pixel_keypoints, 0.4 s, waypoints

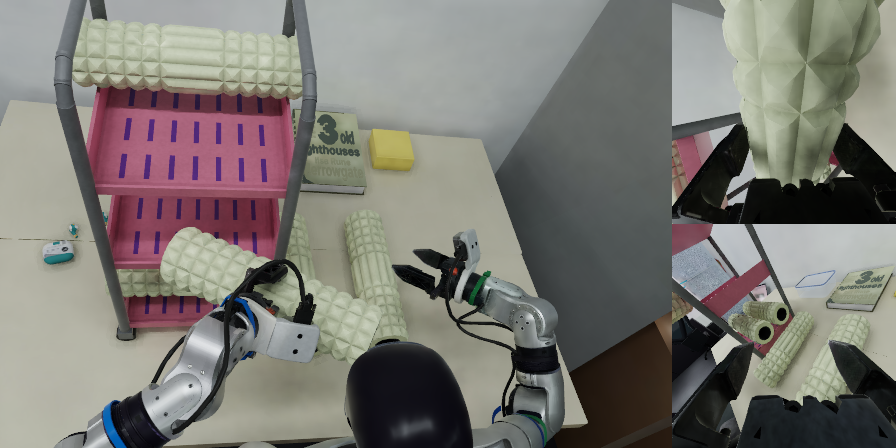R 124 64 949, -84 -34 42, 50 -23 83, 81. L -85 96 741, 24 -19 95, -32 91 26, 74. Camera 989, 19 -58 -79

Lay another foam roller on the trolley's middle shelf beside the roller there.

R628582552556565589588572575 L371616524392583515401532525
